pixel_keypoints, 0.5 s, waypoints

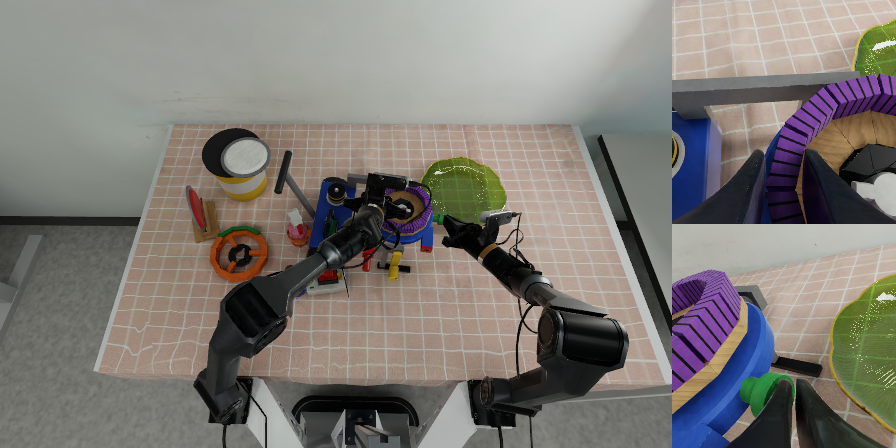R 282 -9 923, -46 -55 69, 87 -15 46, 2. L 106 -63 908, 23 -33 92, 97 19 -17, 20. Camera 947, -2 -47 -88

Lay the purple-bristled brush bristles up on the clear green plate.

R646537500606496498615494502 L541492493544468499536467493
